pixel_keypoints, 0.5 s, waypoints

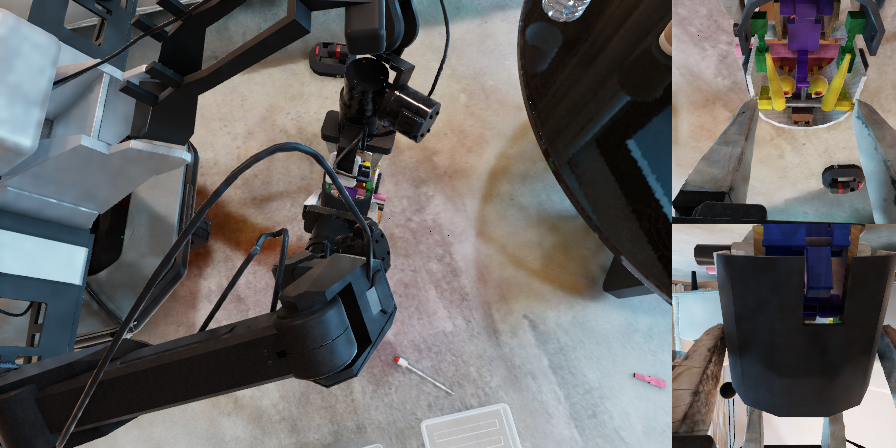R 17 -40 798, 21 -58 79, -97 -22 9, 88. L 31 -110 758, -2 42 91, -97 -24 9, 61. Camera 987, 0 -33 -94

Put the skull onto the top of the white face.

R496523506528468508492455503 L523334500496394500541409500
